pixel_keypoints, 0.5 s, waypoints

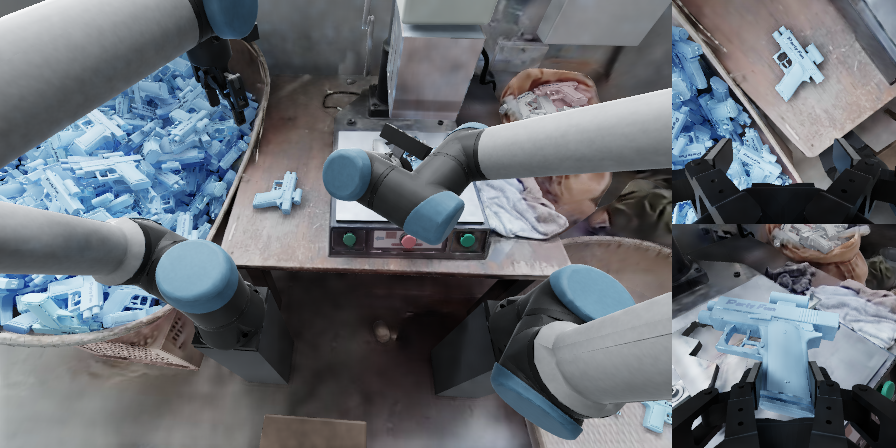R 173 -108 672, 56 -13 82, 72 57 -40, 37. L -224 -231 627, -2 59 80, 72 57 -40, 85. Camera 1169, 0 -58 -82

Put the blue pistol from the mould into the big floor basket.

R667394467660408474669414497 L374242500
